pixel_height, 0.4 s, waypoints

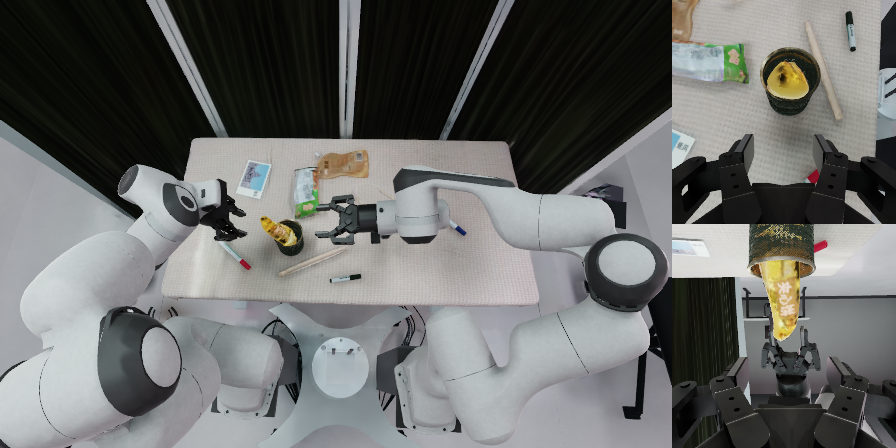R -31 928 386, -98 20 2, -2 0 -100, 66. L -251 949 387, 49 87 7, 15 -1 -99, 51. Camera 1139, 1 93 38, 100 -1 0

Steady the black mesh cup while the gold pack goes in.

R320220209501500499501 L240223192501499499500
